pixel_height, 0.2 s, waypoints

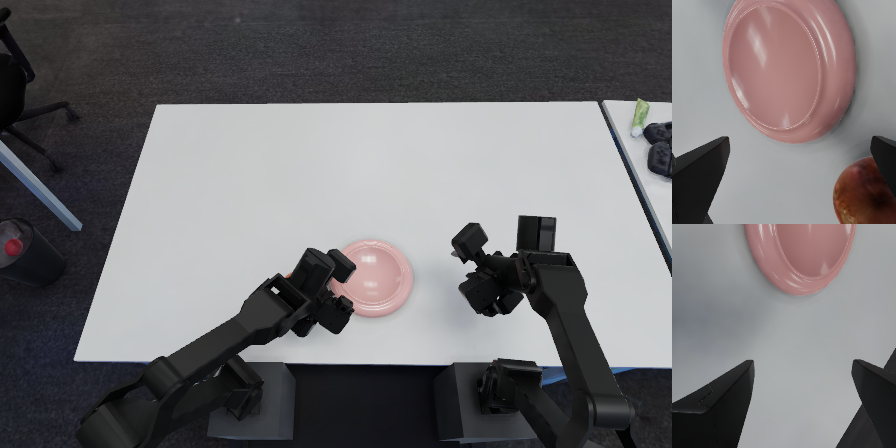R 244 762 334, -38 78 49, -56 -62 55, 57. L -27 808 305, 39 79 48, -56 61 -56, 85. Camera 923, -2 87 49, 100 2 0

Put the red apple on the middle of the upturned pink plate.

R469264171501504500501 L331286119500499500501
